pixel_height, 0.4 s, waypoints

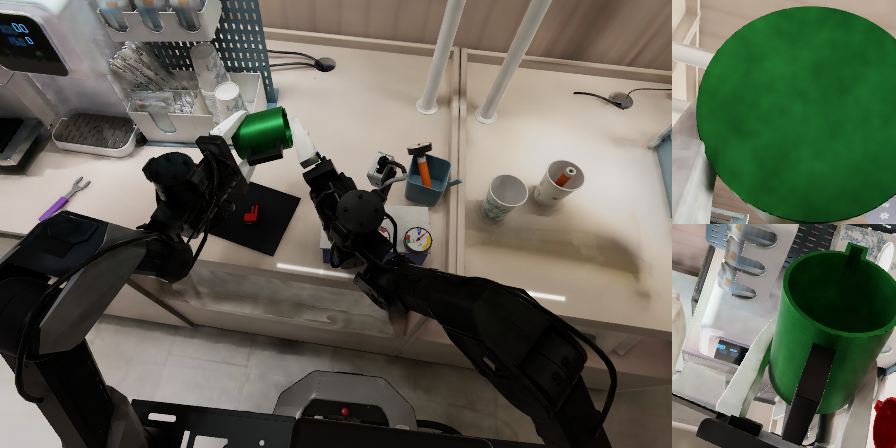R -44 487 392, -37 -5 93, 27 95 16, 95. L -148 526 434, 39 12 91, -20 -96 21, 70. Camera 762, 0 89 45, 100 0 0

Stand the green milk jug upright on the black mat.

R309140276500500500501 L250131249502498487459
